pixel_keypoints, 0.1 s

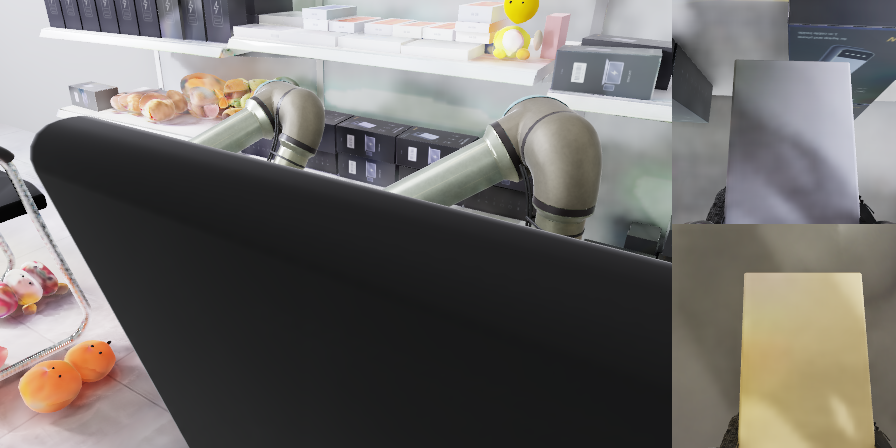R 522 429 1158, 21 96 18, -77 28 -57, 58. L -113 -61 1619, 60 -6 80, -79 -23 57, 58. Camera 1012, 0 -89 -45

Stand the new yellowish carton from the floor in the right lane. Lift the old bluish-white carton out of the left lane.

R733721500749784498732809502 L431467520445463522468473523
